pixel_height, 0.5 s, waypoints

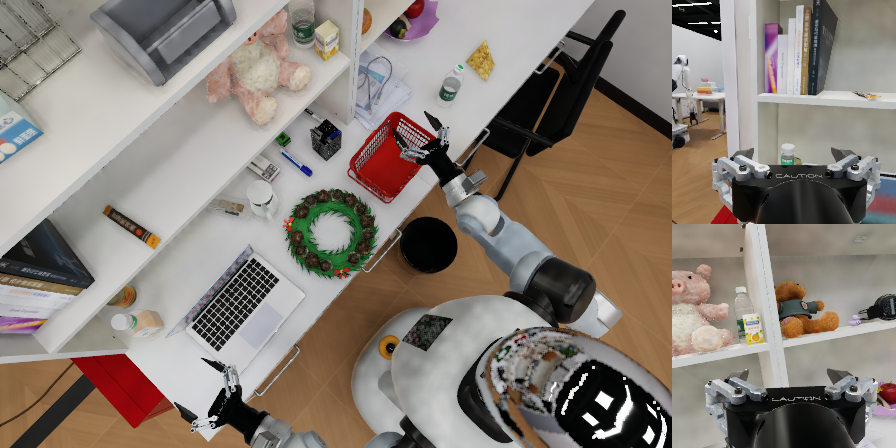R 184 910 523, -54 -7 84, 83 14 54, 101. L -315 923 -90, -86 13 49, 49 -3 87, 101. Camera 1227, 0 96 27, 100 0 0

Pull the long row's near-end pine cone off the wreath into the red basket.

R399122317503487493500
